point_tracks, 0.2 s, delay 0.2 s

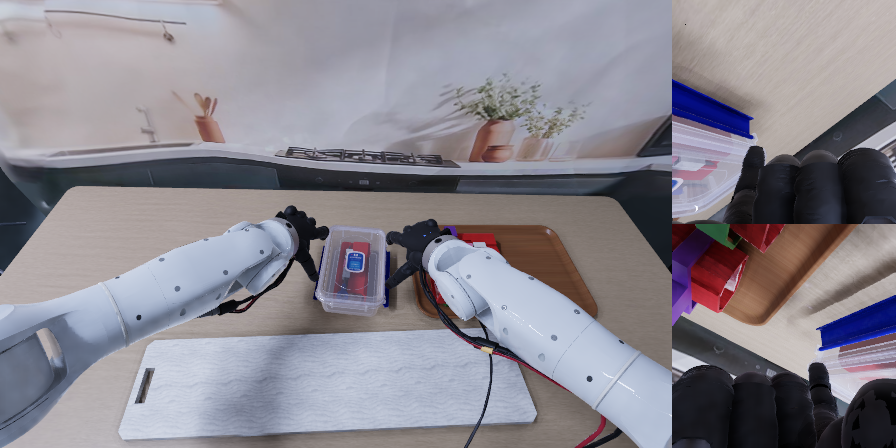R 151 86 788, -33 61 73, -5 76 -65, 87, tips -39 -99 209, -31 -210 200, -10 -146 111, 0 -145 100, 18 -139 91. L -71 68 800, 27 65 71, 14 -76 64, 87, tips -21 91 211, -12 200 208, -2 137 116, 12 137 103, 26 136 94. Camera 698, 0 -69 -72
0: (434.1, 230.9, 0.701)
1: (403.6, 244.1, 0.823)
2: (407.2, 284.6, 0.753)
3: (-0.039, -0.099, 0.209)
4: (-0.031, -0.210, 0.200)
5: (-0.010, -0.146, 0.111)
6: (0.000, -0.145, 0.100)
7: (0.018, -0.139, 0.091)
10: (283.5, 218.9, 0.714)
11: (308.3, 235.8, 0.834)
12: (298.8, 275.0, 0.766)
13: (-0.021, 0.091, 0.211)
14: (-0.012, 0.200, 0.208)
15: (-0.002, 0.137, 0.116)
16: (0.012, 0.137, 0.103)
17: (0.026, 0.136, 0.094)

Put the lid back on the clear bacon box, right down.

0: (428.9, 229.3, 0.704)
1: (397.1, 243.1, 0.825)
2: (404.0, 284.6, 0.753)
3: (-0.038, -0.100, 0.209)
10: (280.6, 225.2, 0.705)
11: (304.9, 240.5, 0.826)
12: (297.6, 281.6, 0.756)
